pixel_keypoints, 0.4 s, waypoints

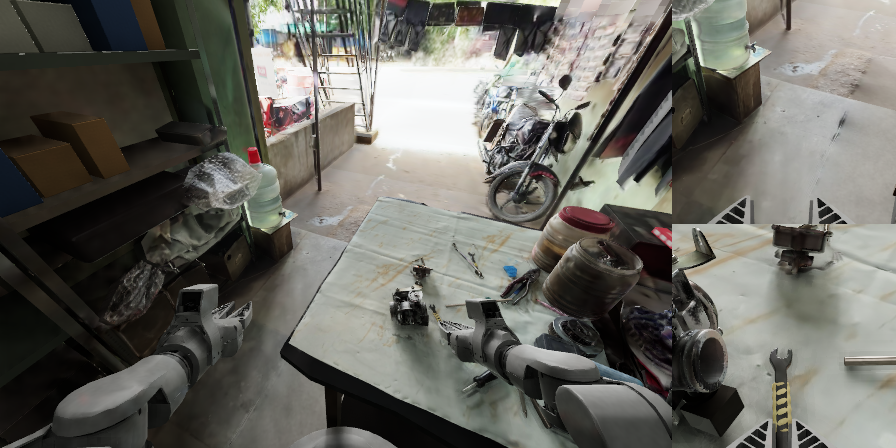R 293 275 667, -7 15 99, 100 -5 8, 7. L -221 193 568, -2 0 100, 100 -1 2, 30. Base. Camera 649, 0 -81 -59

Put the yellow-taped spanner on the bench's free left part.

R644644416612619435619617433 L380658500417624500392625500
